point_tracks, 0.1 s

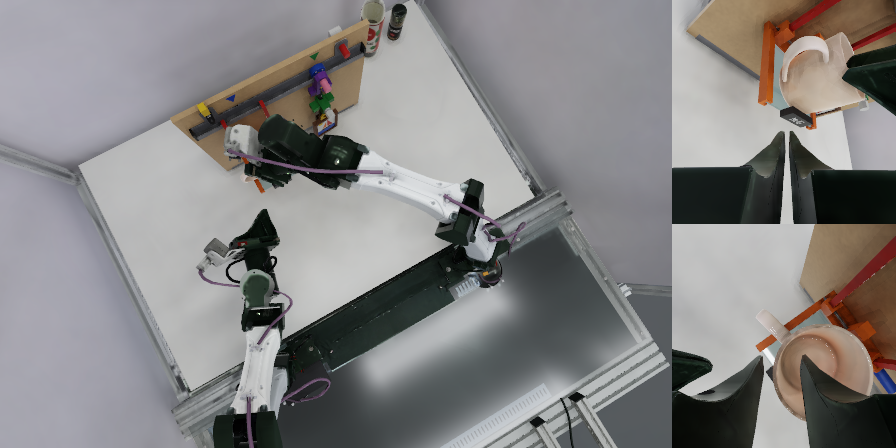R -168 -124 757, -81 -3 59, 11 -99 10, 30. L -177 -23 805, -29 -93 23, 53 -36 -77, 3. Camera 958, 1 -12 -99
0: (300.5, 164.6, 0.686)
1: (258.9, 179.3, 0.755)
2: (262.0, 157.5, 0.760)
10: (273.9, 262.8, 0.777)
11: (263.1, 212.6, 0.796)
12: (259.7, 216.3, 0.814)

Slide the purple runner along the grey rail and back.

0: (313.1, 166.4, 0.665)
1: (269.9, 181.5, 0.735)
2: (273.1, 159.0, 0.740)
10: (273.9, 262.8, 0.777)
11: (263.1, 212.6, 0.796)
12: (259.7, 216.2, 0.813)
